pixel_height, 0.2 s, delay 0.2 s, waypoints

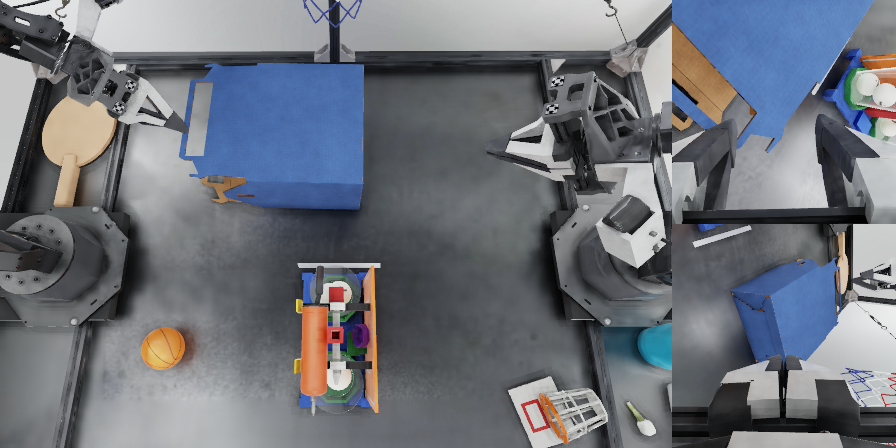R 182 411 213, -73 64 25, -61 -77 21, 0. L -237 500 304, 69 70 -17, 53 -65 -54, 46. Camera 688, -1 96 29, 100 1 0

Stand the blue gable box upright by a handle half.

R533159337497459470500 L145121171474455470497
